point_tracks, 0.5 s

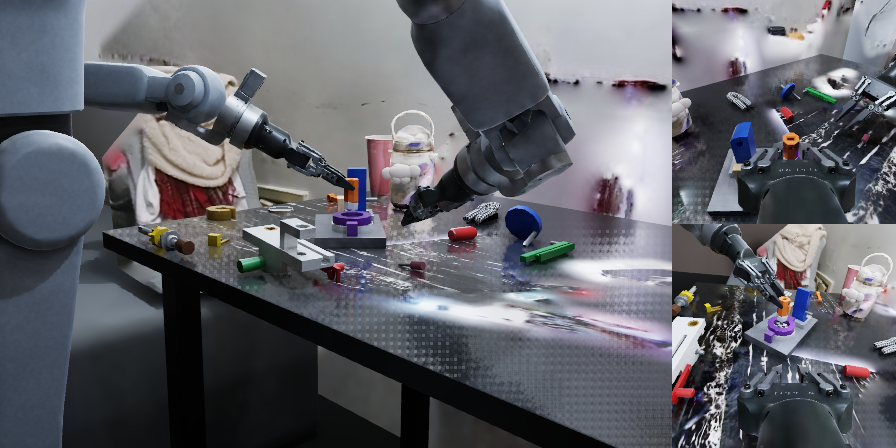R 117 -7 1149, -40 35 85, 84 -24 49, 24. L 22 -67 1259, 87 49 11, 0 21 -98, 24. Camera 304, 0 -98 -22
0: (452.6, 189.1, 1.047)
1: (400.1, 222.8, 1.138)
2: (422.6, 216.1, 1.159)
10: (287.2, 149.1, 1.246)
11: (349.3, 186.5, 1.237)
12: (348.9, 182.4, 1.280)

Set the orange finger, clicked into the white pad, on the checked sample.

0: (452.6, 189.1, 1.047)
1: (399.9, 222.9, 1.137)
2: (422.7, 216.2, 1.159)
10: (288.1, 153.1, 1.247)
11: (350.4, 188.7, 1.250)
12: (350.2, 186.8, 1.269)
